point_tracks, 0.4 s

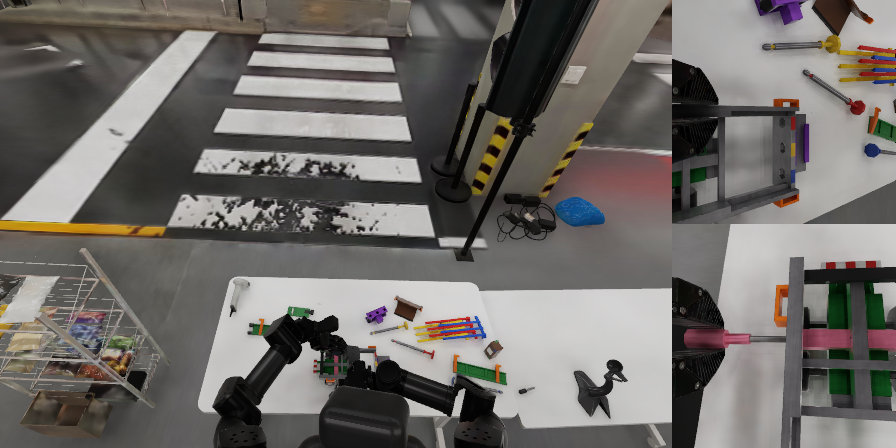R 4 643 1239, -29 66 69, 96 20 22, 17. L 29 490 1348, 69 50 53, 0 72 -69, 12. Camera 1398, 3 -69 -72
0: (347.5, 390.8, 1.157)
1: (332.1, 401.2, 1.236)
2: (341.9, 402.1, 1.243)
10: (321.9, 338.6, 1.285)
11: (343.5, 352.5, 1.337)
12: (343.4, 344.6, 1.359)

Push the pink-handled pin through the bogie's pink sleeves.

0: (347.6, 386.2, 1.166)
1: (334.5, 396.8, 1.247)
2: (339.7, 397.3, 1.251)
10: (321.9, 338.6, 1.285)
11: (343.6, 351.0, 1.341)
12: (343.5, 346.1, 1.355)
